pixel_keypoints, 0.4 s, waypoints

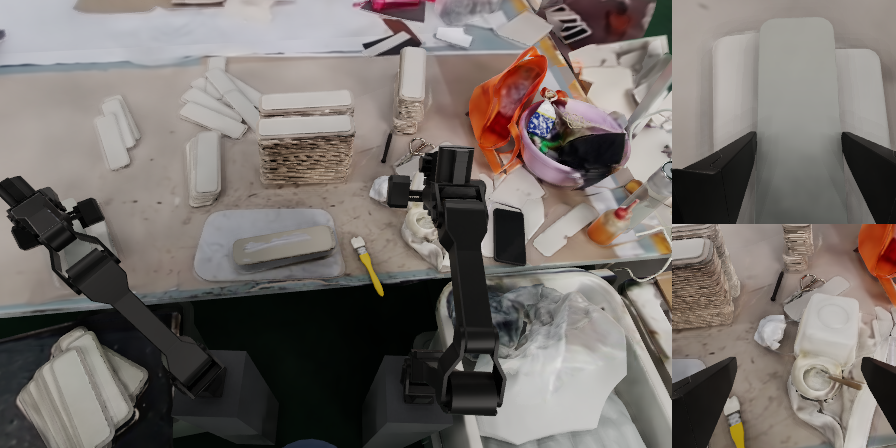R 194 -79 859, 0 -29 96, 100 5 2, 86. L -690 7 1048, -31 9 95, 85 -41 32, 57. Camera 947, 2 -54 -84

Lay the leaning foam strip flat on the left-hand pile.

L206510498236506497208527498
